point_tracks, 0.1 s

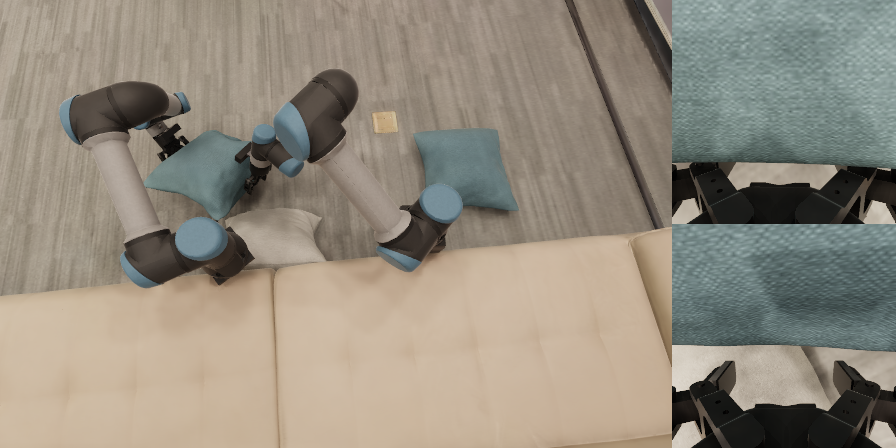R -312 -152 1393, -27 50 82, 46 -68 57, 85. L -652 -263 1529, 44 72 54, -45 69 -56, 85. Camera 1534, 0 -30 -95
0: (259.7, 166.2, 1.294)
1: (248.9, 193.9, 1.363)
2: (264.6, 177.4, 1.423)
10: (166.2, 139.8, 1.465)
11: (176.9, 170.7, 1.499)
12: (193.7, 156.3, 1.558)

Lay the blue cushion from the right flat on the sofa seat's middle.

0: (262.9, 164.7, 1.276)
1: (251.5, 192.5, 1.346)
2: (267.6, 175.9, 1.405)
10: (171.7, 137.9, 1.455)
11: (181.9, 169.1, 1.488)
12: (199.0, 154.9, 1.547)
